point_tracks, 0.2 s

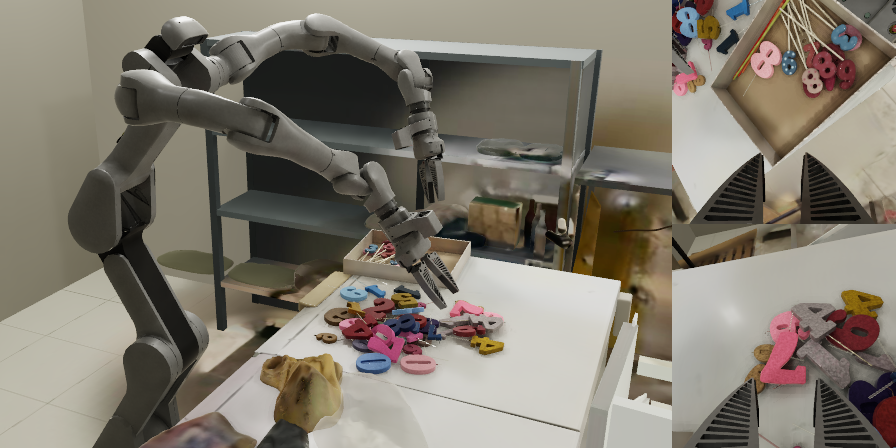R 265 170 1830, 57 82 8, -49 42 -76, 65. L 280 -77 2160, 18 98 -5, -38 11 92, 44. Camera 832, 0 -94 -34
0: (418.5, 254.6, 1.820)
1: (453.5, 286.8, 1.862)
2: (440.0, 304.4, 1.798)
10: (427.9, 155.1, 2.165)
11: (430.1, 198.4, 2.189)
12: (441.3, 195.2, 2.130)

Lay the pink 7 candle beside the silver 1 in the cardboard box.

0: (419.6, 253.4, 1.820)
1: (454.8, 285.4, 1.862)
2: (441.1, 303.1, 1.798)
10: (427.9, 155.1, 2.165)
11: (430.0, 198.5, 2.190)
12: (441.4, 195.2, 2.130)
